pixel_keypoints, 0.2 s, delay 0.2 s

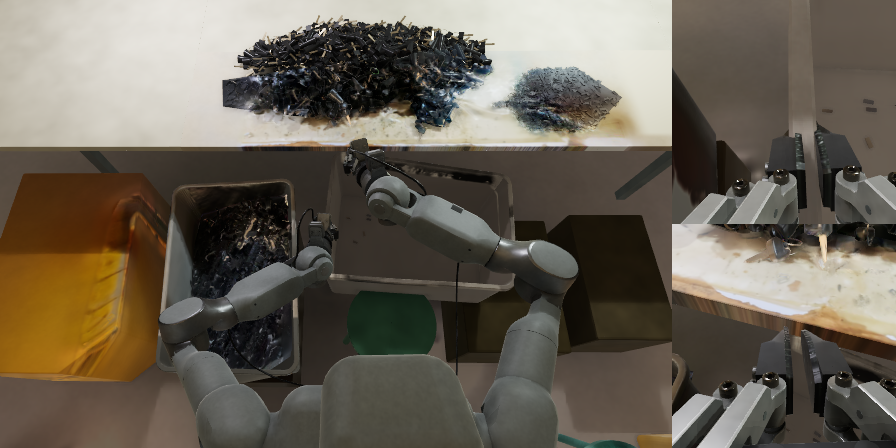R 41 -206 1184, -23 -48 85, 96 -27 10, 11. L -28 -7 1385, 10 -36 93, 100 4 -9, 6. Camera 1046, -1 -40 -91

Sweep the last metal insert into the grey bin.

R534421448505402450537389455 L506521497515501497510501497
